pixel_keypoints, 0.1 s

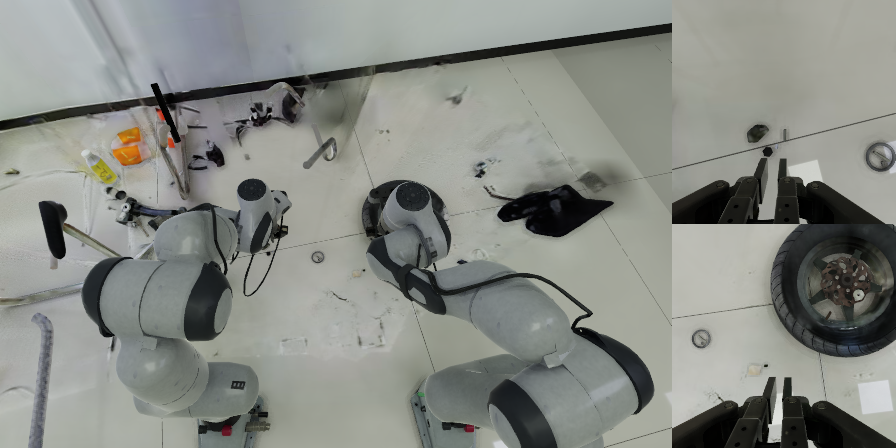R 145 37 1149, -2 26 96, 99 -10 5, 10. L -214 46 1280, -2 37 93, 100 2 1, 14. Camera 1256, 2 -48 -88

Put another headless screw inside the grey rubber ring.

R574509468560524473567522472 L434502527446524523432523523
